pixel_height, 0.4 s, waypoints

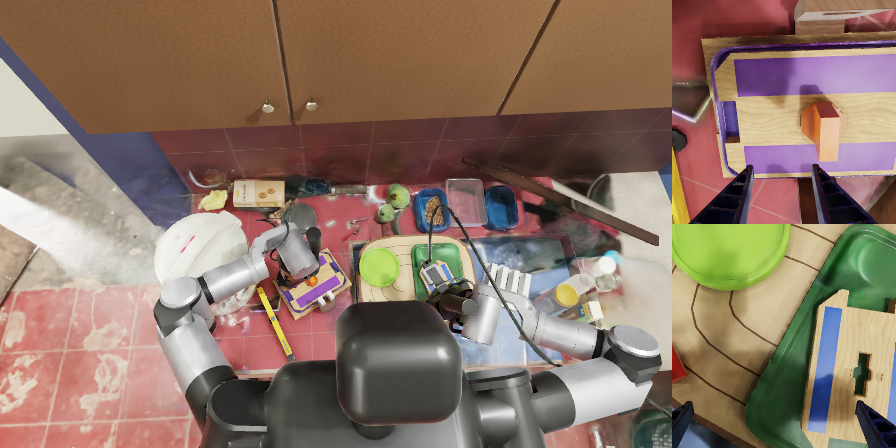R 249 1168 301, -25 88 40, 86 1 52, 103. L -110 1198 355, -4 100 6, 85 0 53, 39. Camera 1307, -1 91 41, 100 1 0

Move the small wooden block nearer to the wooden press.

R438290136492511495501 L311274102493497495501
